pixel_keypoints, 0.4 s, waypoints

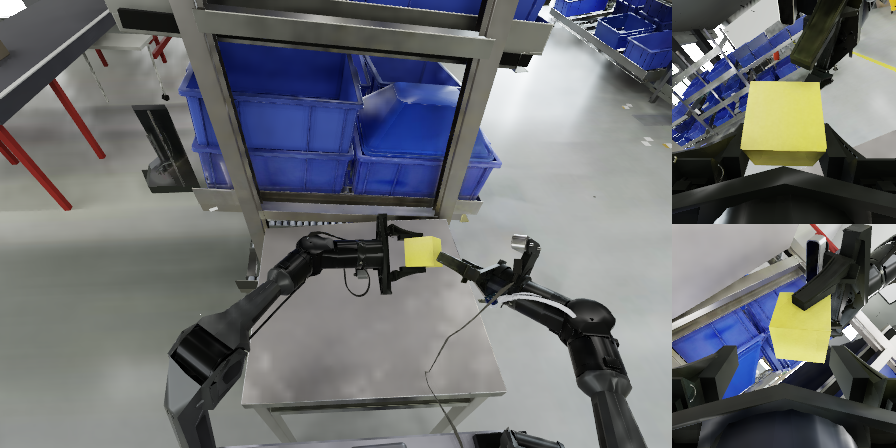R 236 76 655, -62 -35 70, -68 -21 -70, 84. L 168 60 688, 99 0 13, 3 98 -19, 55. Camera 814, -3 -67 -74

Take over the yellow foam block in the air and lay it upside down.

R679606477622563472604556454 L522545490582566478579520479
